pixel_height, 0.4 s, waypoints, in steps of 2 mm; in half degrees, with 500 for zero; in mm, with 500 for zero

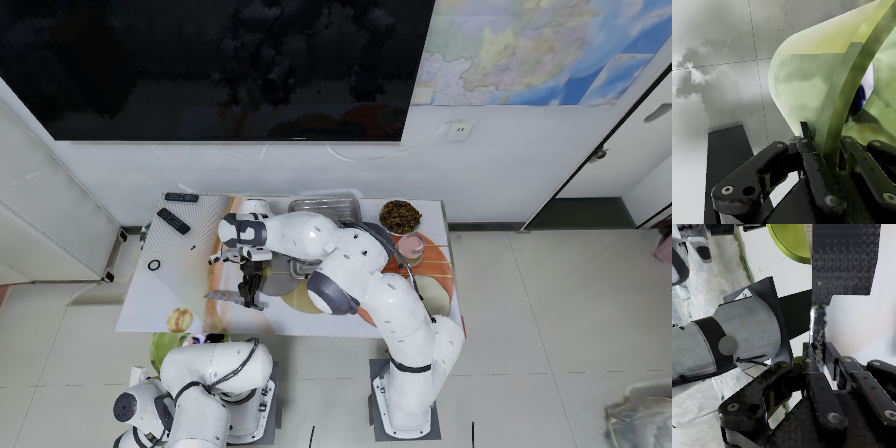R -265 1143 400, -9 68 -72, 22 72 65, 17. L -500 1351 200, 6 93 35, 4 -36 93, 20. Camera 1797, 2 85 53, 100 -2 0

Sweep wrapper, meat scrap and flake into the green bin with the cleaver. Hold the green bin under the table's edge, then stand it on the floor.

R254300326504499500483 L186377223501499500481
